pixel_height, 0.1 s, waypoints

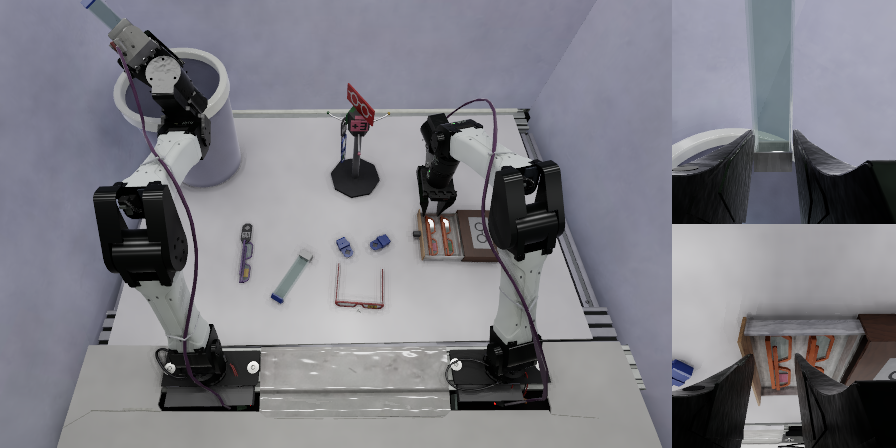R 246 807 495, -1 100 3, 100 1 -1, 33. L -394 466 670, -69 -28 67, 72 -39 57, 30. Camera 851, 0 87 49, 100 0 0

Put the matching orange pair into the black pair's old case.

R430217023496500499499 L141048386500500500470
